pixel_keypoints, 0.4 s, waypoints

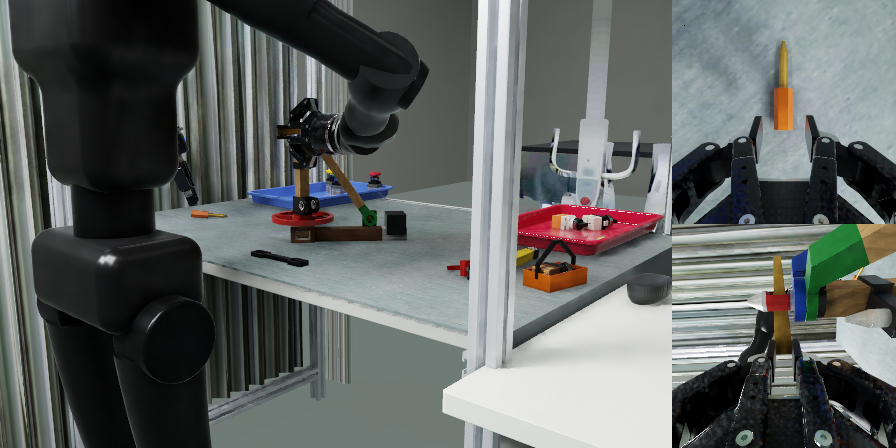R -103 -182 1288, -69 -13 71, -3 99 15, 17. L -355 -62 1612, 34 92 21, 11 19 -98, 40. Camera 289, -1 -98 -19

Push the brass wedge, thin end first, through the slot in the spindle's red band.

R496365507456353508455372506 L339395500357466502359460498
